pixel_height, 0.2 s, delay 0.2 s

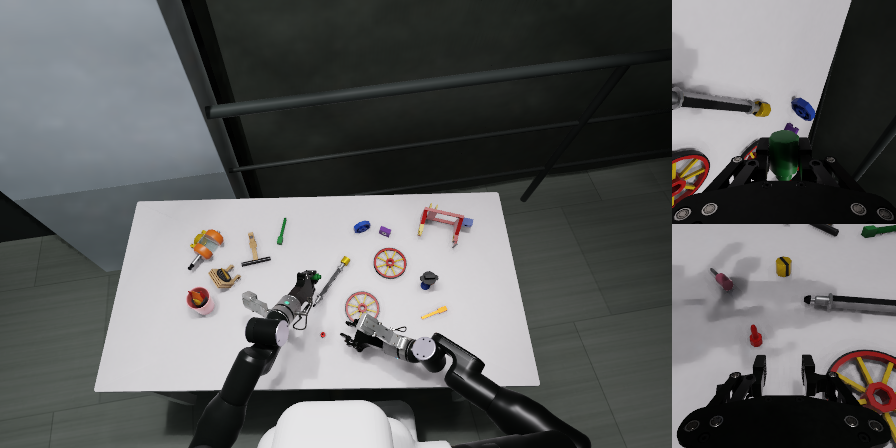R 34 1222 294, -76 53 38, 45 0 90, 29. L -66 1142 421, 35 59 73, -14 -74 66, 20. Camera 1277, 0 89 46, 100 0 0

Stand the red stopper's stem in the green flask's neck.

R338335044501487503499 L313278134500500500484
